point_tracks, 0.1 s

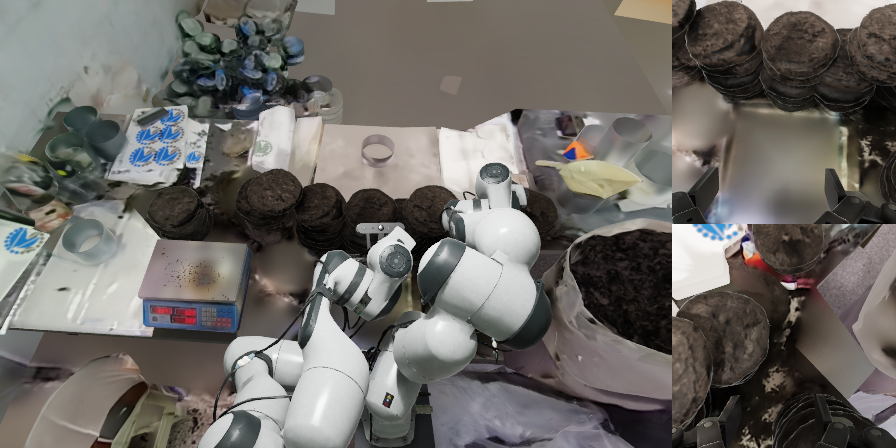R 502 0 1230, 33 35 87, 67 57 -48, 64. L 110 100 1104, -3 7 100, 100 -2 3, 90. Camera 1408, 0 -53 -85
0: (490.8, 209.6, 1.125)
1: (478.8, 216.7, 1.250)
2: (501.2, 231.3, 1.209)
10: (379.2, 259.3, 0.984)
11: (392.1, 257.8, 1.105)
12: (354.8, 258.6, 1.102)

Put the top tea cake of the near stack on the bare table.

0: (505.7, 217.0, 1.112)
1: (484.9, 223.6, 1.237)
2: (507.7, 239.2, 1.207)
10: (396.3, 255.9, 1.005)
11: (405.8, 257.0, 1.127)
12: (369.4, 257.4, 1.121)
